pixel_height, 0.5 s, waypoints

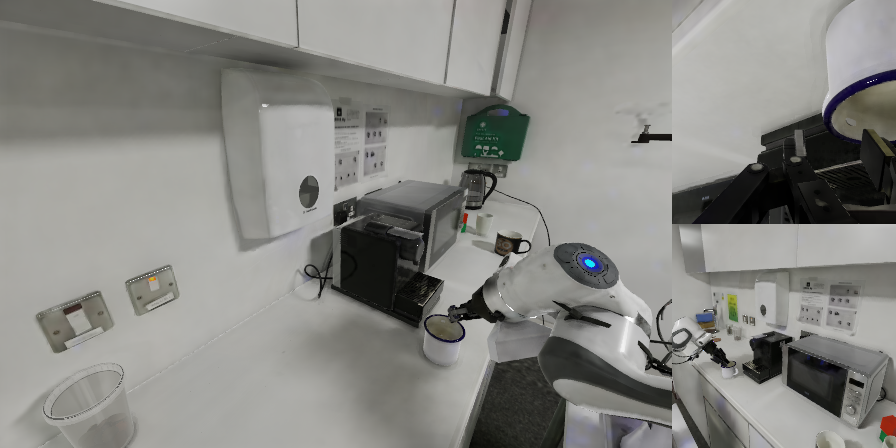R 295 441 536, -11 77 63, -98 1 -19, 40. Camera 546, 0 36 93, 100 0 0

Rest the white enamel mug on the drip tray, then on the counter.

R467304147500498500499
